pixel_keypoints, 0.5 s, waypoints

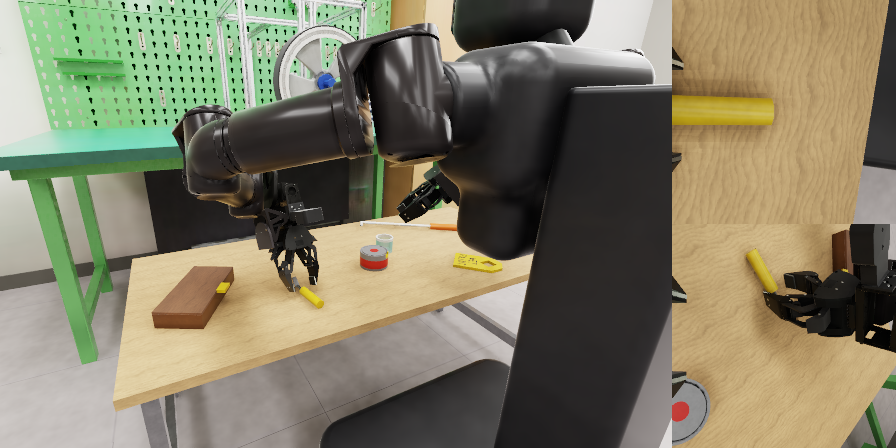R 168 -29 843, -74 61 27, 7 -33 94, 44. L -82 142 838, 22 98 1, -82 19 -55, 52. Camera 120, 0 -94 -33

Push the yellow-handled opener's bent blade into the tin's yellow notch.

R610434500571487504567477496 L456526508452605505481592509
